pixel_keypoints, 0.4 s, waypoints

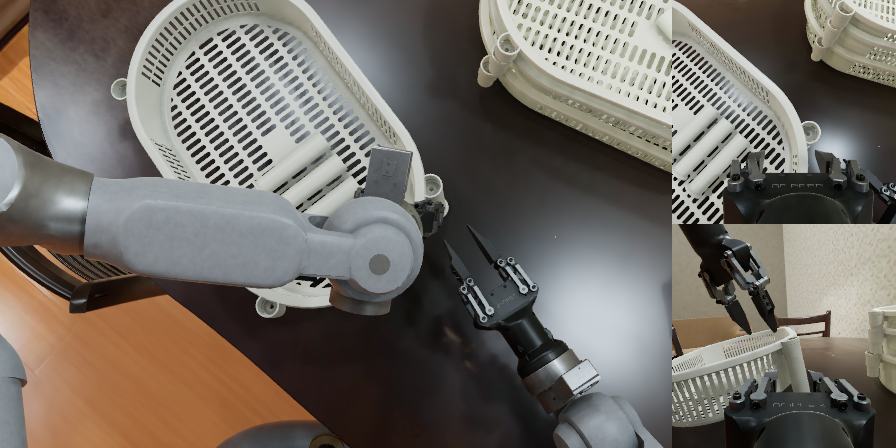R 161 20 1099, -53 -81 24, 85 -50 18, 36. L 85 -30 1060, 19 -19 96, 97 18 -15, 61. Camera 1194, 0 -23 -97

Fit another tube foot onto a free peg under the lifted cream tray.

R680610440615501461648482466 L517513496571519494512472497
